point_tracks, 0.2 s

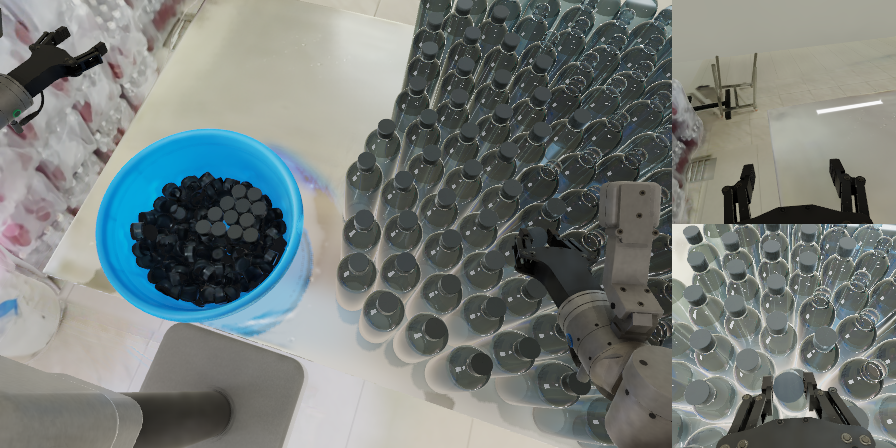R 262 17 558, 5 -50 87, 100 4 -3, 29. L -435 -313 735, 42 -75 51, 90 40 -17, 72. Camera 799, -1 -36 -93
0: (579.2, 297.0, 0.454)
1: (519.1, 236.6, 0.559)
2: (557.2, 238.2, 0.557)
10: (25.9, 81.7, 0.674)
11: (103.5, 50.0, 0.728)
12: (60.0, 32.3, 0.743)

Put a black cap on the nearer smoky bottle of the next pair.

0: (608.6, 306.3, 0.451)
1: (553.3, 243.2, 0.556)
2: (580.4, 245.8, 0.554)
